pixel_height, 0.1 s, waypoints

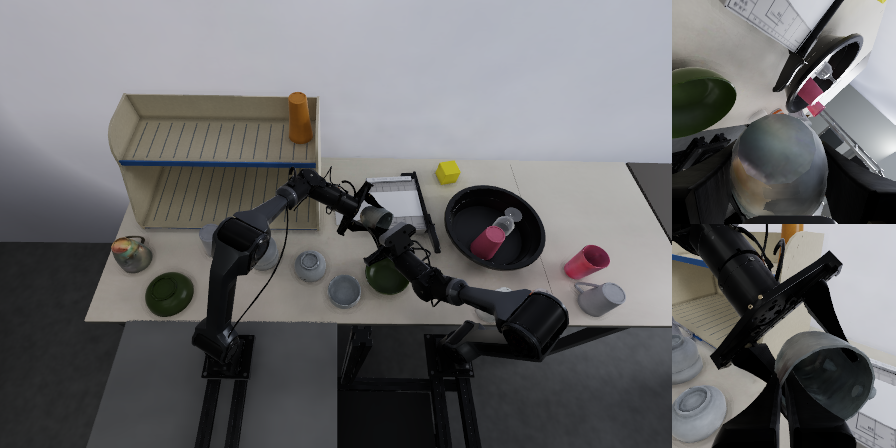R 119 808 471, -56 26 78, 80 -5 60, 3. L 126 817 514, 85 52 -11, 47 -64 61, 61. Camera 1017, 2 86 52, 100 -2 0

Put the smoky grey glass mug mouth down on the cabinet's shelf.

R373230209500500500520 L374218200500500500459
